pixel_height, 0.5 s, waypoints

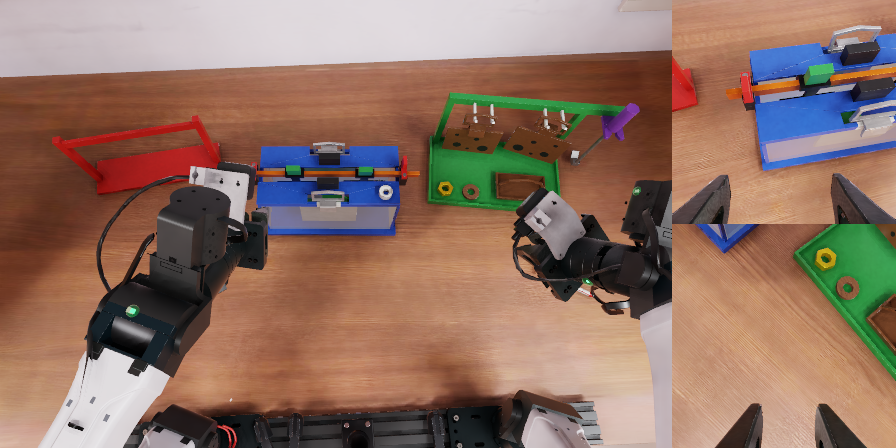R 281 607 194, -30 84 45, 71 -12 70, 24. L -127 567 232, 15 66 73, 99 -5 -16, 47. Camera 797, 0 94 35, 100 0 0

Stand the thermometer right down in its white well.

R532244166475494466506 L200246236535519493499
